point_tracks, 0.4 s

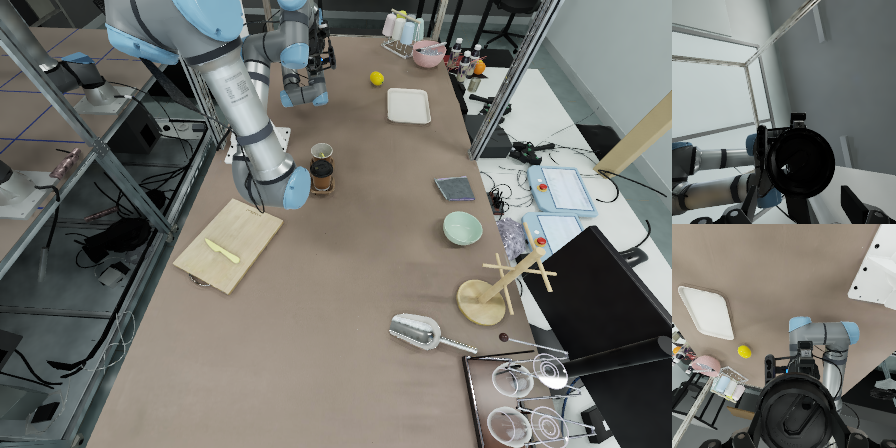R -86 -648 1025, 8 -22 97, -98 14 11, 73. L -100 -651 1078, -1 25 -97, -16 -96 -24, 87. Camera 914, 1 -57 -82
0: (305.7, 26.7, 0.908)
1: (324.7, 38.9, 1.019)
2: (299.3, 44.5, 1.030)
10: (312.1, 59.5, 1.194)
11: (306.6, 33.7, 1.065)
12: (312.0, 65.4, 1.091)

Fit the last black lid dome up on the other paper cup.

0: (308.7, 27.9, 0.888)
1: (323.7, 42.3, 1.002)
2: (305.8, 46.0, 1.009)
10: (312.1, 59.5, 1.194)
11: (306.6, 33.7, 1.065)
12: (311.9, 65.4, 1.091)
